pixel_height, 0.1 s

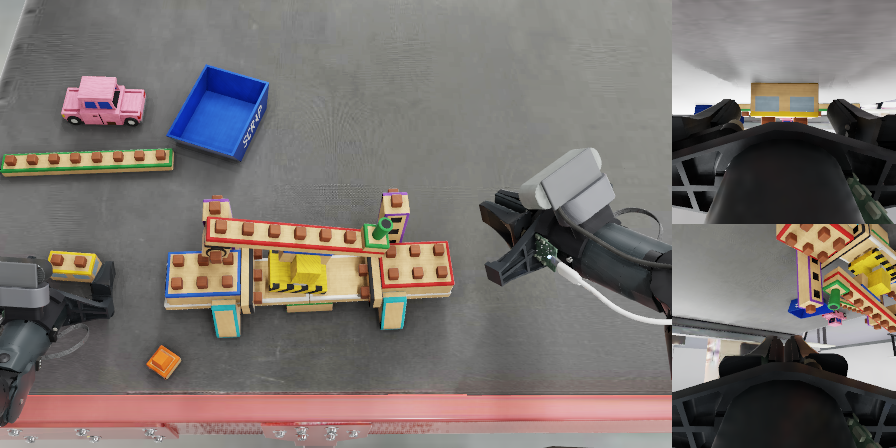R 198 597 336, -51 56 66, -79 -1 -61, 0. L -340 815 350, 6 47 88, -100 1 6, 84. Camera 840, 3 88 47, 100 -3 0

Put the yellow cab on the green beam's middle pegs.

R500209243 L066263030504498499501
